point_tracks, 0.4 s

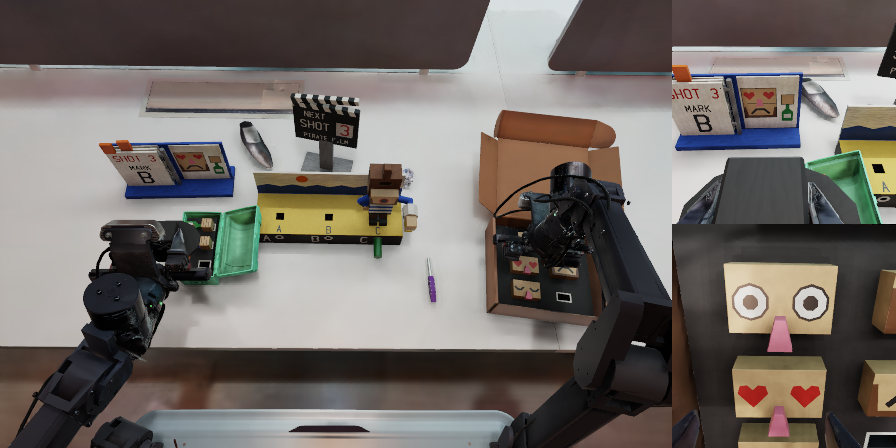R 360 67 867, 0 41 91, 99 12 -5, 62. L -264 19 711, 1 -70 71, 100 -1 -2, 36. Camera 876, 1 -46 -89
0: (554.9, 235.1, 0.758)
1: (505.1, 257.1, 0.869)
2: (549.0, 262.6, 0.865)
10: (141.2, 300.3, 0.626)
11: (183.1, 236.2, 0.710)
12: (147.1, 236.6, 0.712)

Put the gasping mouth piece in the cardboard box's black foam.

0: (508.9, 258.4, 0.720)
1: (462.6, 250.0, 0.841)
2: (508.2, 254.5, 0.839)
10: (141.1, 300.3, 0.626)
11: (180.9, 236.3, 0.710)
12: (149.1, 236.7, 0.712)
